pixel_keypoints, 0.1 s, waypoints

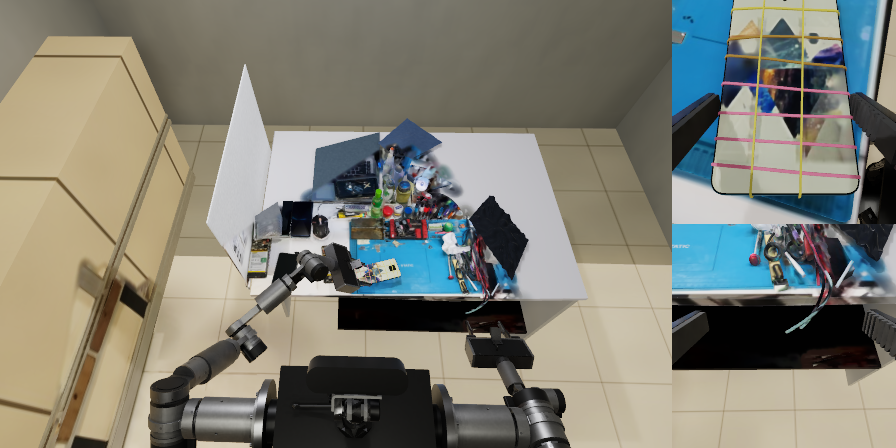R 456 311 1233, 5 -35 94, 100 1 -5, 92. L 105 179 1426, 64 25 72, 26 82 -51, 76. Camera 1346, -1 -54 -84

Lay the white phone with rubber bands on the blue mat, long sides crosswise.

R659687500 L512561506535584510531563496
